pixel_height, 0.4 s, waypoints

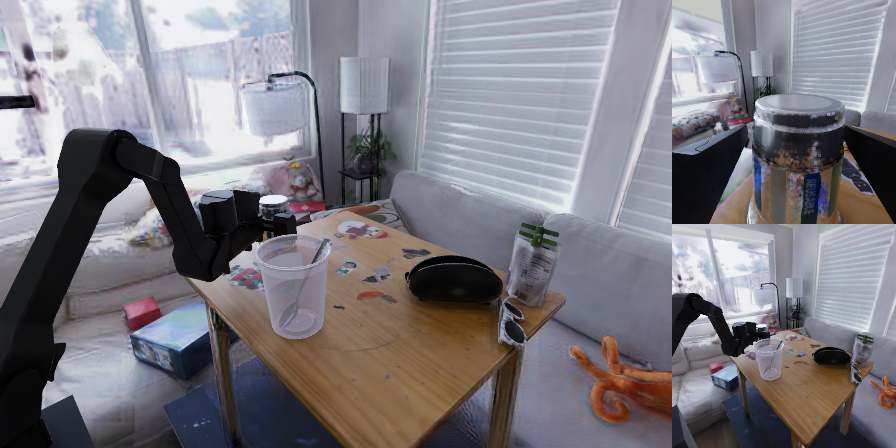R -148 309 798, 37 -3 93, 93 -1 -37, 85. Camera 402, 0 39 92, 100 1 0

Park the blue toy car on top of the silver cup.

R265205121500501499501
